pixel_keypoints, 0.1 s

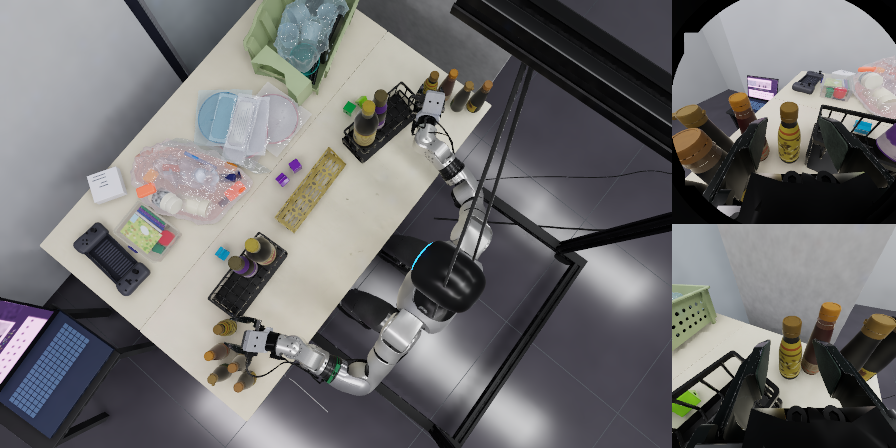R 266 -377 1350, 18 -92 35, 98 19 -3, 47. L -269 276 1240, -96 -17 22, 21 -97 15, 57. Camera 1410, 0 -16 -99

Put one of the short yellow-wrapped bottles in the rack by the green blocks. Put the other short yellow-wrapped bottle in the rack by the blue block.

R591343505583286505609293505 L431675506393635506384684505
